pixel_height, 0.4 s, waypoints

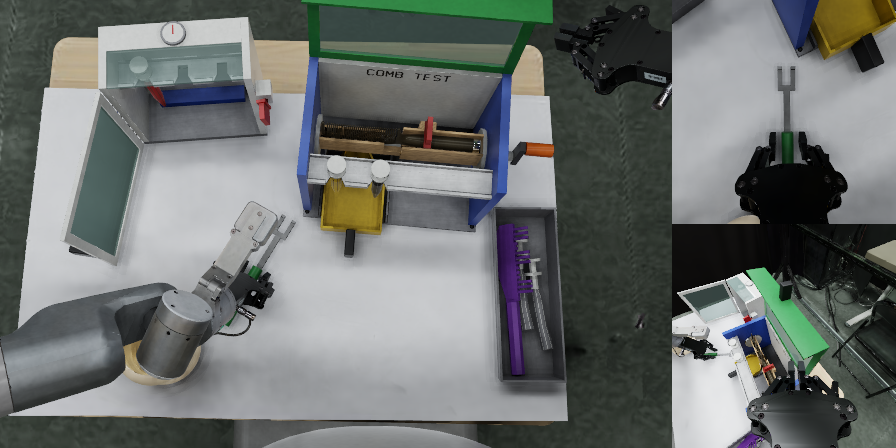R 234 635 331, -73 49 48, 55 0 84, 4. L -122 992 145, 22 89 40, 86 1 -50, 30. Camera 1036, 0 98 22, 100 0 0

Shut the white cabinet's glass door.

R569038401500500500499 L248277058499502500504
